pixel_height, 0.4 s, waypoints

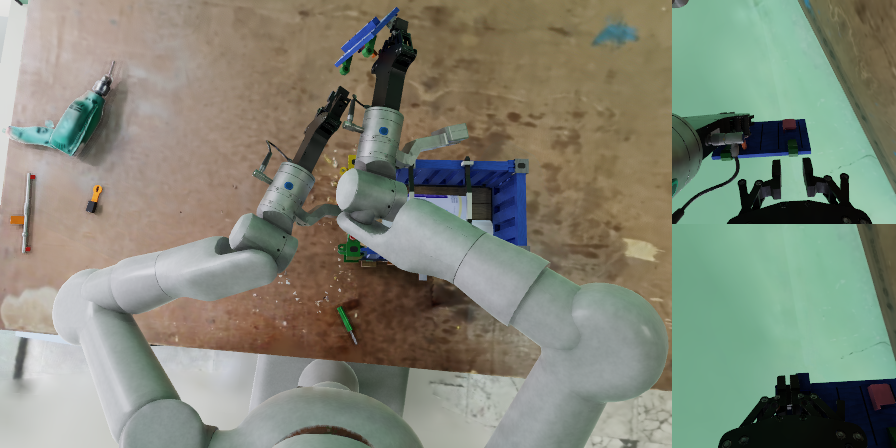R 92 754 380, 18 5 98, -41 91 3, 4. L 1 814 293, 42 15 89, -41 91 4, 21. Camera 1150, 0 99 12, 100 0 0

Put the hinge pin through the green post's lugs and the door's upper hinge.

R399029395500500500496 L335102335499500500501
